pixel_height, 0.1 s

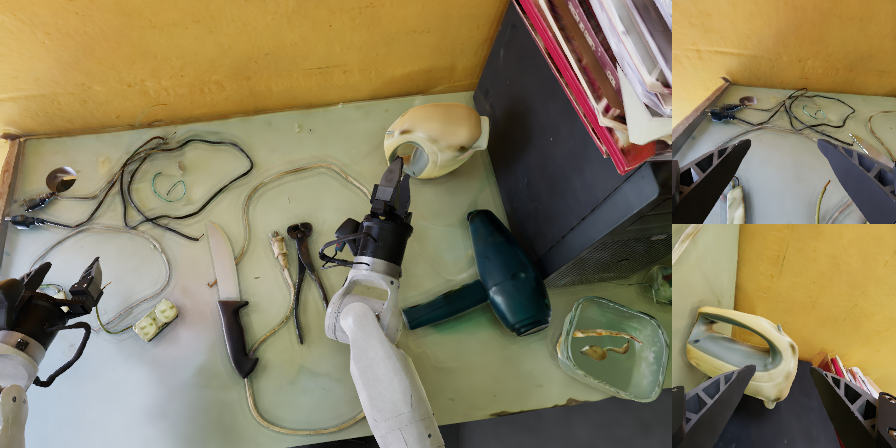R 114 654 379, 27 -16 95, -32 -95 -7, 68. L -428 707 234, 3 47 88, 99 -13 4, 82. Camera 799, 0 91 40, 100 0 0

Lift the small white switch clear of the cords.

R405173144500500500501 L061294072496477493500
